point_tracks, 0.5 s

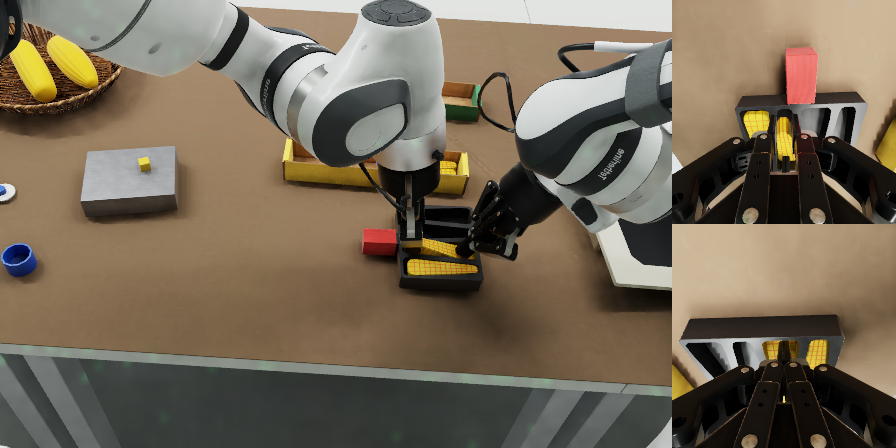R 177 34 903, -47 56 68, -6 75 -66, 0. L 103 23 894, 12 67 73, 7 -74 67, 17. Camera 721, 4 -66 -75
0: (525.0, 197.4, 0.821)
1: (465.6, 243.4, 0.910)
2: (466.6, 254.8, 0.897)
10: (409.4, 176.2, 0.807)
11: (412.5, 230.5, 0.907)
12: (412.8, 251.4, 0.882)

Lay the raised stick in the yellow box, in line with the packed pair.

0: (531.4, 189.3, 0.815)
1: (472.5, 237.5, 0.903)
2: (473.6, 248.8, 0.890)
10: (411.5, 178.0, 0.811)
11: (415.5, 235.9, 0.905)
12: (415.7, 247.1, 0.892)
